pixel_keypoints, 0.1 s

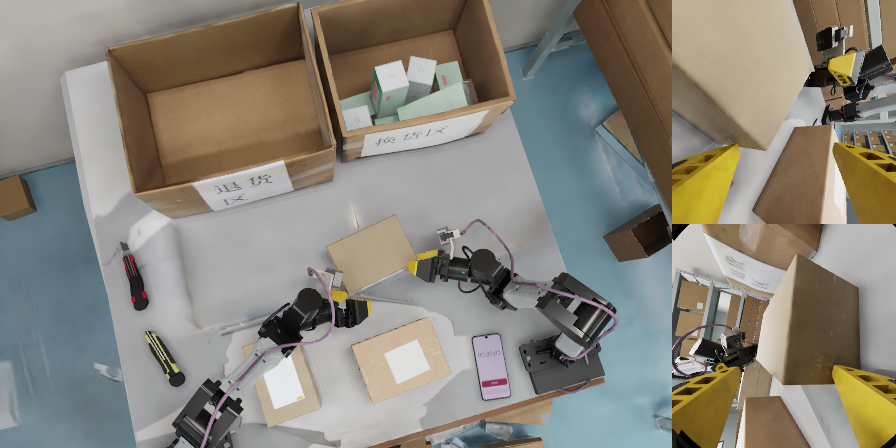R 199 94 1480, -94 -15 29, 31 -12 94, 94. L 46 187 1452, 82 -21 53, 56 11 -82, 94. Camera 1568, 0 -19 -98

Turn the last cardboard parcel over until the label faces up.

R631584473579584465583571469 L486648477543634467518617473
